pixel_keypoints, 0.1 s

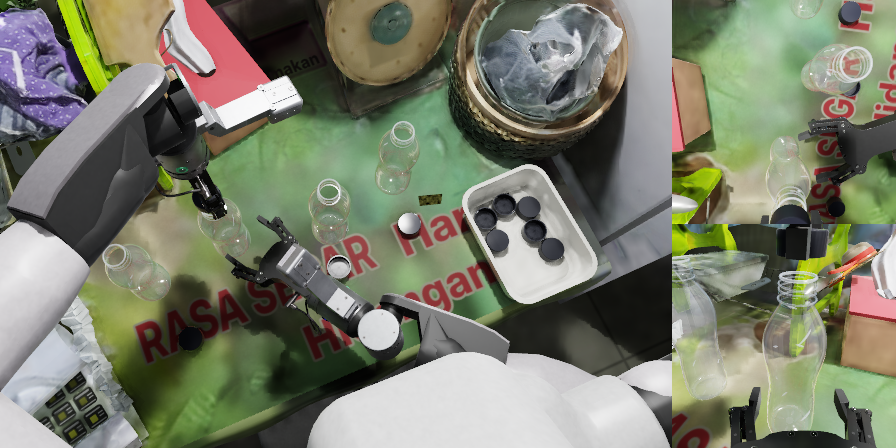R -136 27 1031, -78 -51 37, 60 -77 22, 70. L -176 -41 913, 1 28 96, 52 82 -25, 40. Camera 1104, 0 -28 -96

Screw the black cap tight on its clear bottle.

R469585503393559502431491503 L355409501377466506371448495
